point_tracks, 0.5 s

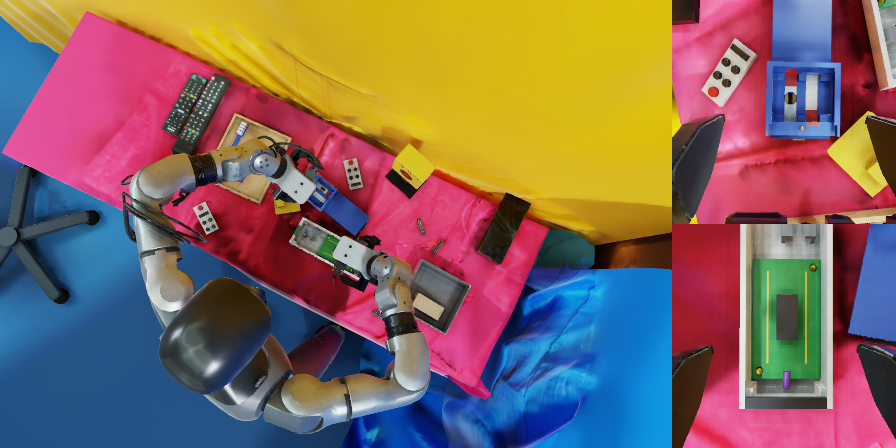R 34 75 1066, -45 -10 89, 47 -87 14, 81. L -61 -88 1058, 53 25 81, -62 77 17, 81. Camera 1131, 0 -14 -99
0: (380.7, 268.3, 0.960)
1: (340.7, 278.5, 1.059)
2: (362.3, 238.2, 1.073)
10: (273.3, 164.6, 0.961)
11: (293.9, 201.7, 1.067)
12: (322.3, 165.5, 1.050)

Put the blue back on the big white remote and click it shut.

0: (387.8, 271.9, 0.961)
1: (345.4, 280.5, 1.058)
2: (367.4, 240.0, 1.072)
10: (273.3, 164.6, 0.961)
11: (293.9, 201.8, 1.067)
12: (322.3, 165.4, 1.050)
